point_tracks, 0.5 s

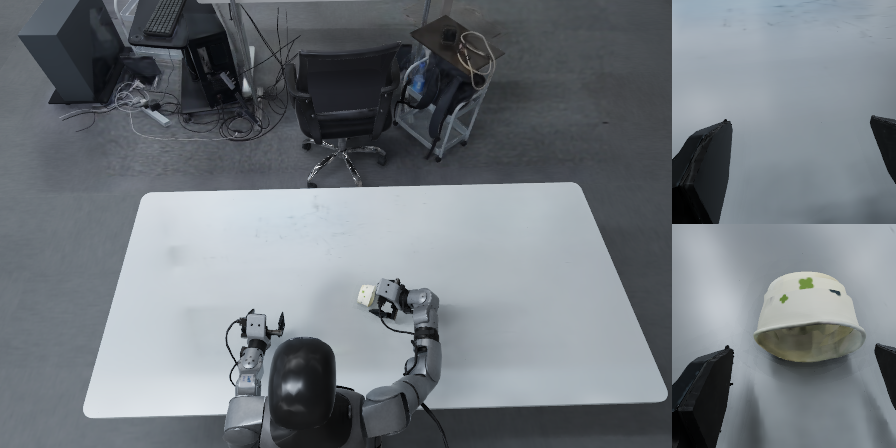R 121 220 1210, -68 9 73, 33 -85 41, 80. L -196 256 1159, 11 -62 78, 99 7 -8, 80. Camera 1196, -1 -53 -85
0: (409.1, 299.8, 1.122)
1: (371.5, 313.6, 1.189)
2: (381.4, 282.6, 1.230)
10: (256.5, 349.8, 1.065)
11: (284.6, 315.2, 1.155)
12: (250.3, 312.1, 1.163)

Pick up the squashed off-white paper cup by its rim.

0: (402.9, 299.4, 1.140)
1: (366.5, 313.2, 1.208)
2: (376.1, 282.6, 1.248)
